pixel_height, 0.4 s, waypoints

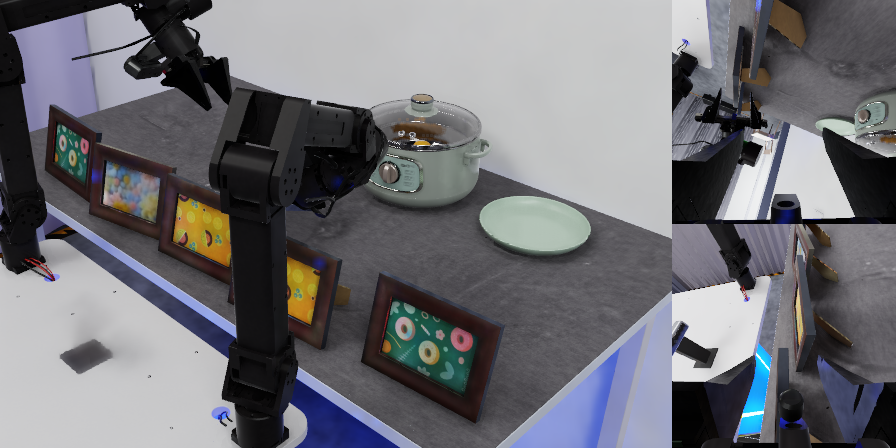R -107 608 1086, -73 56 38, 60 27 76, 61. L -193 504 1264, 57 71 -41, 31 27 91, 79. Camera 772, 0 50 86, 100 -1 0

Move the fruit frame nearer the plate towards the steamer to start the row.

R262208166500499501501 L218101269500500500501
